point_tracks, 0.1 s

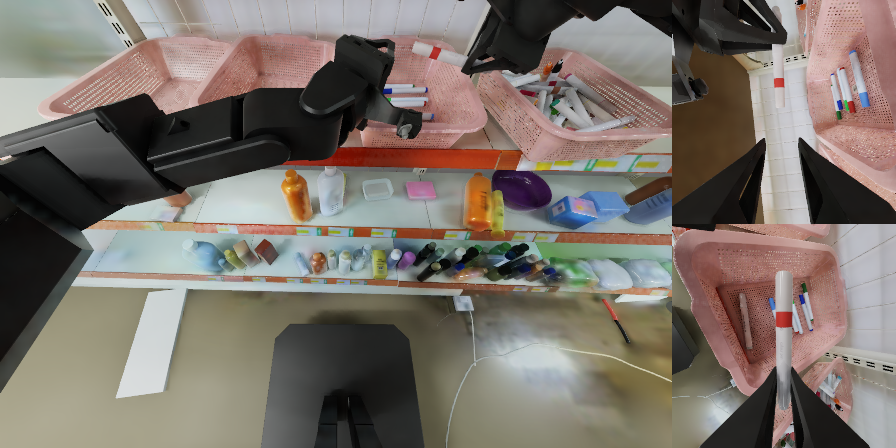R 215 -254 336, -16 -12 98, 31 -95 -6, 14. L 71 -247 321, 55 -75 36, -11 36 93, 37. Base. Camera 338, 0 -50 -87
0: (564.0, -10.2, 0.218)
1: (468.1, 73.5, 0.337)
2: (475.6, 52.4, 0.335)
10: (339.4, 104.1, 0.278)
11: (377.4, 79.4, 0.348)
12: (389.5, 38.7, 0.295)
base: (0.000, 0.000, 0.000)

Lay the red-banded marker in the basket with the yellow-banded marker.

0: (555.8, -12.3, 0.216)
1: (463.6, 67.9, 0.334)
2: (468.3, 55.3, 0.333)
10: (342.1, 105.5, 0.278)
11: (379.6, 78.6, 0.346)
12: (392.6, 37.2, 0.291)
